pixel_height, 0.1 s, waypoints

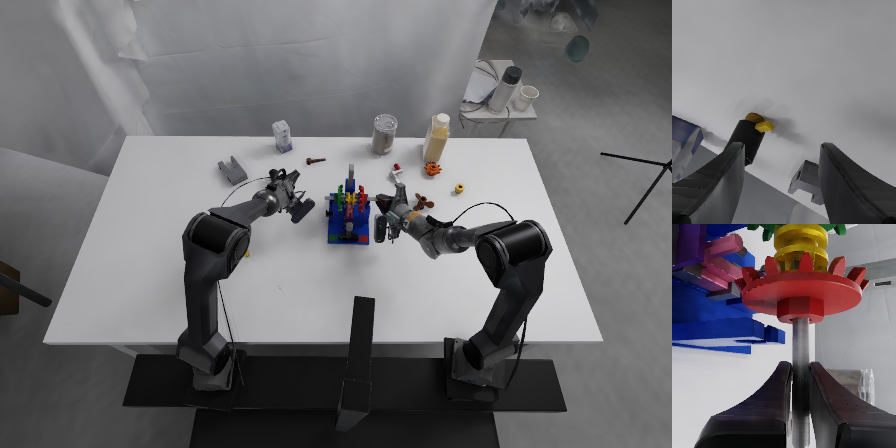R 137 819 582, -48 38 79, 0 -90 43, 10. L -162 864 641, -22 76 61, -70 31 -65, 40. Camera 927, 1 85 52, 100 -2 0

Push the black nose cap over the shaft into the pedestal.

R381200108500500500490 L275181072503531532501
